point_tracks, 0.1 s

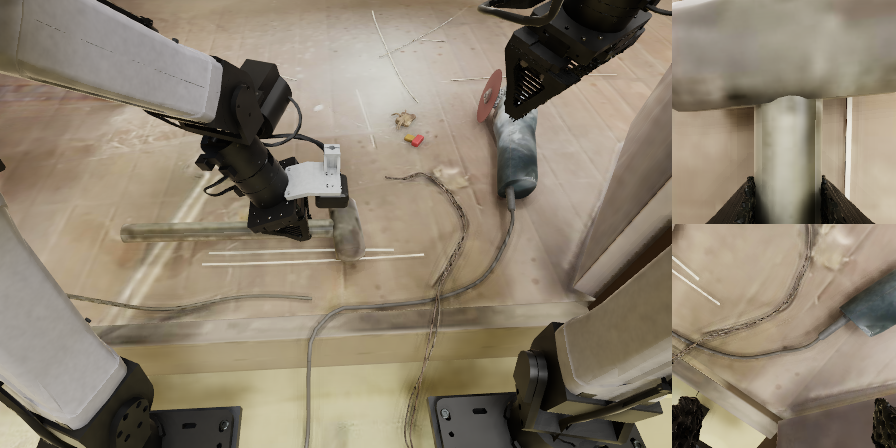R 216 -140 413, -10 49 86, 78 -50 38, 79. L -49 5 566, 38 54 75, 4 80 -59, 28. Camera 483, -3 -63 -78
0: (621.7, -25.3, 0.310)
1: (510.5, 110.8, 0.394)
2: (564.2, 76.3, 0.432)
10: (258.6, 175.6, 0.476)
11: (302.2, 240.9, 0.551)
12: (302.7, 214.2, 0.580)

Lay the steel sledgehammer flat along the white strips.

0: (621.8, -25.3, 0.309)
1: (510.1, 111.0, 0.394)
2: (564.5, 76.1, 0.432)
10: (263.8, 183.7, 0.480)
11: (315.3, 240.3, 0.554)
12: (315.8, 229.3, 0.567)
